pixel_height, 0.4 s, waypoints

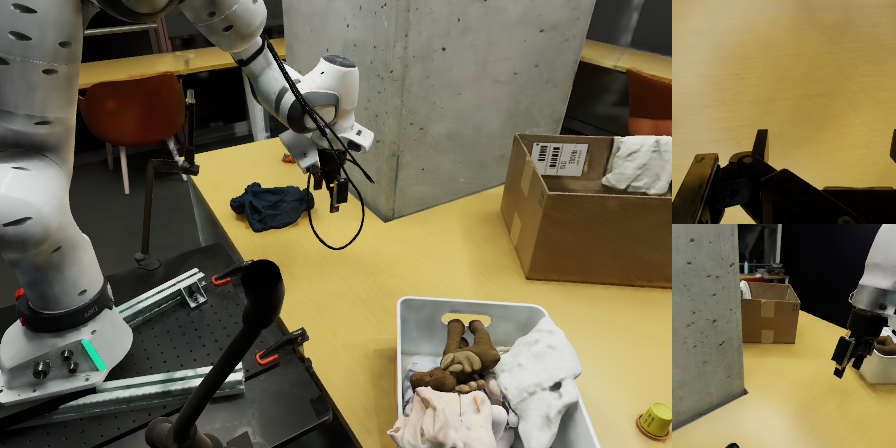R -25 571 970, -10 99 13, -44 -16 88, 88. Camera 803, 0 55 84, 100 0 0

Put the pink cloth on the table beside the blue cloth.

R351219279495505497501
